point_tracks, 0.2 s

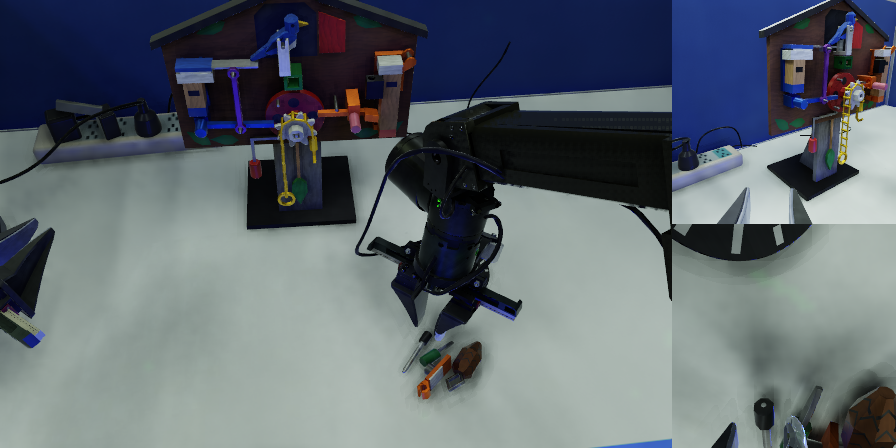R 106 115 696, -8 78 62, 83 40 -39, 22. L -284 11 576, 53 -71 46, 85 39 -36, 19. Camera 618, 0 -68 -73
0: (449.6, 244.9, 0.622)
1: (412.8, 316.2, 0.704)
2: (445.1, 333.1, 0.688)
10: (-70.2, 336.3, 0.520)
11: (50.0, 243.5, 0.569)
12: (22.5, 227.1, 0.583)

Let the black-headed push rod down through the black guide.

0: (448.8, 248.7, 0.627)
1: (412.4, 318.9, 0.710)
2: (443.4, 335.5, 0.694)
10: (-70.3, 336.2, 0.520)
11: (49.5, 243.2, 0.569)
12: (22.8, 227.2, 0.582)
